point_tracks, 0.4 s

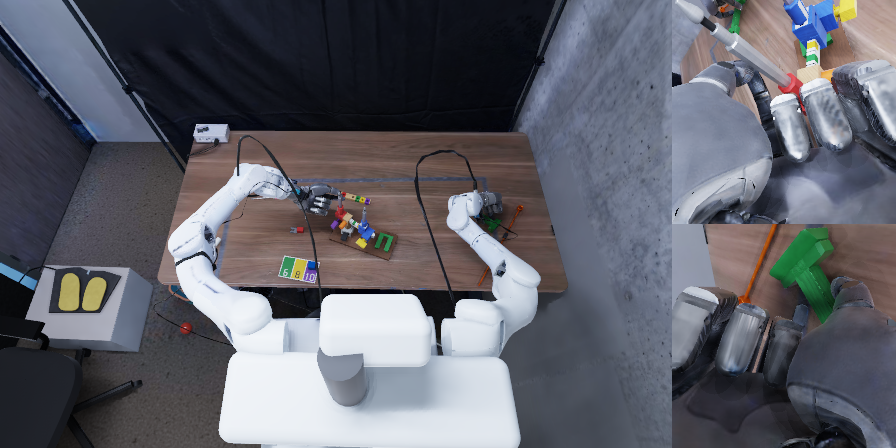R 581 -21 1478, 44 69 57, -70 66 -26, 33, tips -53 -144 239, -50 -186 240, -25 -147 137, -3 -149 133, 15 -155 126. L 28 -95 1321, 98 18 -7, -3 50 87, 0, tips -60 166 218, -65 171 223, -35 153 129, -16 156 127, 5 164 120. Camera 1321, -2 -48 -88
0: (479.5, 195.6, 1.410)
1: (490.9, 214.0, 1.485)
2: (482.6, 223.0, 1.471)
3: (-0.053, -0.144, 0.239)
4: (-0.050, -0.186, 0.240)
5: (-0.025, -0.147, 0.137)
6: (-0.003, -0.149, 0.133)
7: (0.015, -0.155, 0.126)
10: (310.2, 190.4, 1.330)
11: (344.0, 198.1, 1.330)
12: (344.3, 194.9, 1.313)
13: (-0.060, 0.166, 0.218)
14: (-0.065, 0.171, 0.223)
15: (-0.035, 0.153, 0.129)
16: (-0.016, 0.156, 0.127)
17: (0.005, 0.164, 0.120)

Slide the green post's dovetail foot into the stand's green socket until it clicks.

0: (478.9, 197.3, 1.416)
1: (490.3, 215.9, 1.490)
2: (482.3, 224.6, 1.476)
10: (308.1, 193.0, 1.328)
11: (342.0, 200.8, 1.328)
12: (342.3, 197.5, 1.311)
